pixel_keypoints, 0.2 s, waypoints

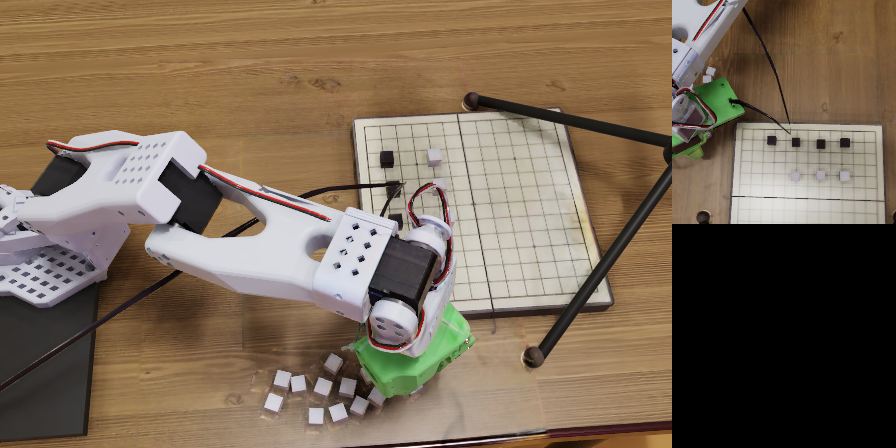R 62 105 498, 12 51 85, -83 53 -19, 22. Camera 526, 0 -46 -89

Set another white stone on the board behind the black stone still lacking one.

R578624499610699499558754498
